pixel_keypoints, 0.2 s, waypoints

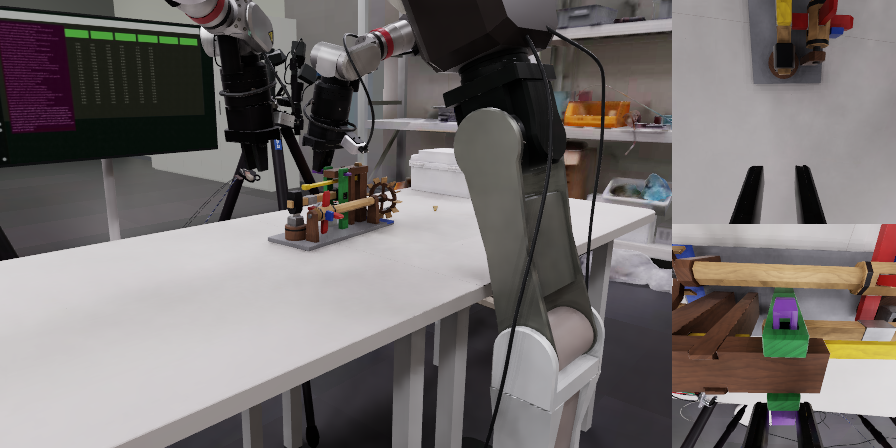R -37 -139 1260, -17 91 37, -63 19 -75, 19. L -159 -118 1055, 9 94 33, 76 15 -63, 22. Camera 316, 0 -97 -24

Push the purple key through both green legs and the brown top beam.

R494338498490412494482414502 L412320500426413502414410498
